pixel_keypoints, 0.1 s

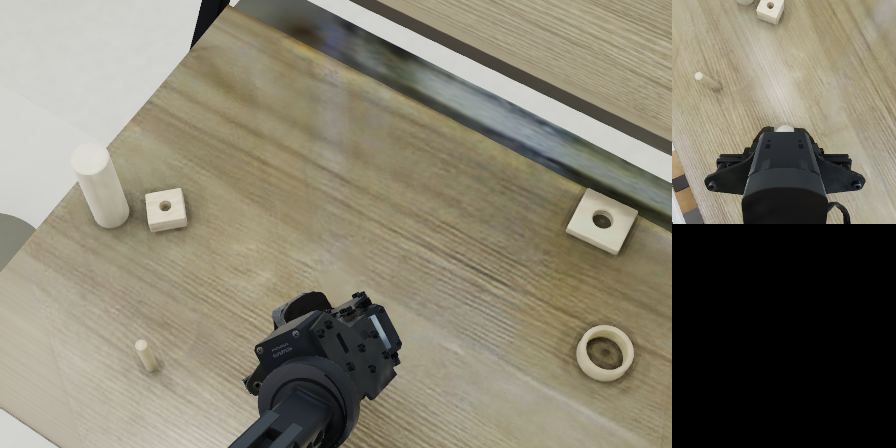R -25 88 720, -22 10 97, 84 -49 25, 19. Camera 748, 0 -45 -89

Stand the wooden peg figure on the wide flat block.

R565651509515652514541638506
